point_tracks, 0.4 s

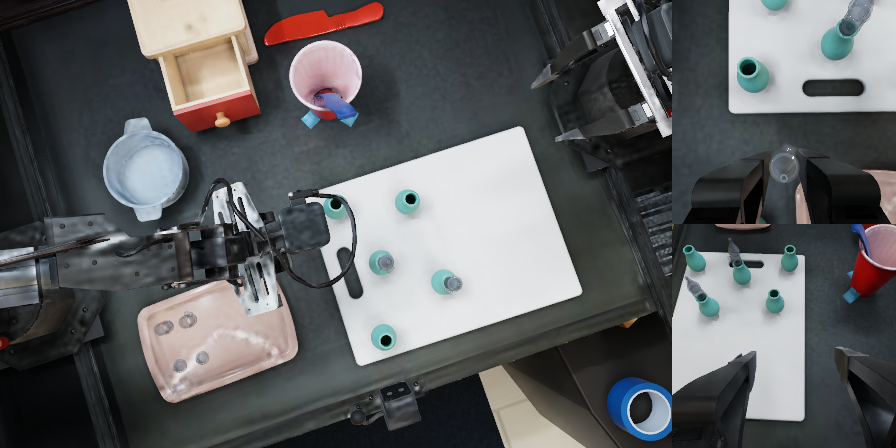R 245 -130 547, -70 35 62, -39 -92 8, 61. L -71 26 651, 36 -2 93, 29 95 -9, 19. Camera 753, 0 -9 -100
0: (674.3, 47.5, 0.472)
1: (568.9, 141.3, 0.544)
2: (538.5, 76.5, 0.550)
10: (233.4, 249.5, 0.539)
11: (287.2, 257.6, 0.649)
12: (279.0, 229.5, 0.653)

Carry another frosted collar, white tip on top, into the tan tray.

0: (674.5, 47.4, 0.472)
1: (569.0, 141.3, 0.543)
2: (538.6, 76.5, 0.550)
10: (191.6, 289.7, 0.557)
11: (250.1, 288.0, 0.667)
12: (244.2, 266.4, 0.670)
